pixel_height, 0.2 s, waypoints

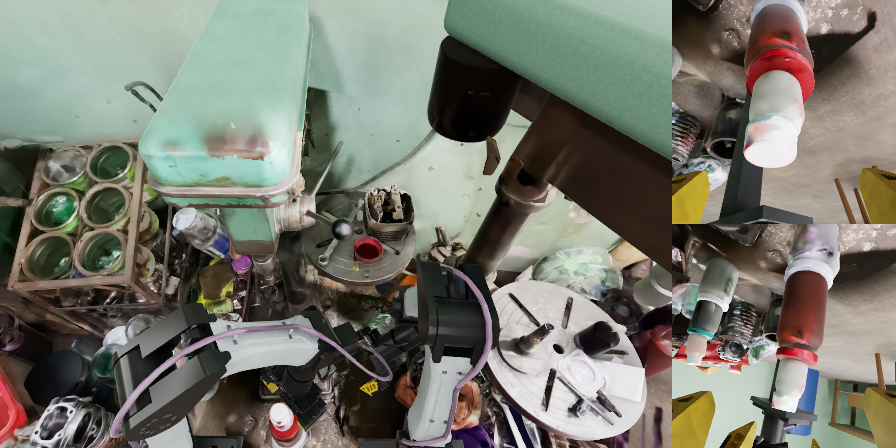R 62 835 244, -70 66 -25, 50 21 -84, 83. L -83 780 156, -24 94 -25, 72 0 -70, 82. Camera 1175, 2 77 63, 100 -2 0

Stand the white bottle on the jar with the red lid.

R355368340500500500501 L289398413501501499501
